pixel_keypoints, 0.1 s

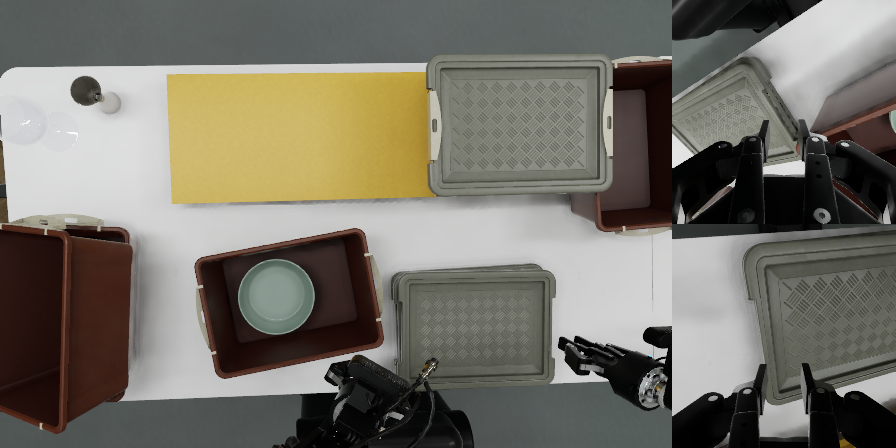R 405 205 956, -35 -20 92, -93 -5 -37, 31. L 65 241 900, 24 -13 96, -86 -48 15, 30. Camera 1033, 8 5 -100

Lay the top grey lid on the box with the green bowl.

R794721523745675518725677519 L539766531539709526565723525
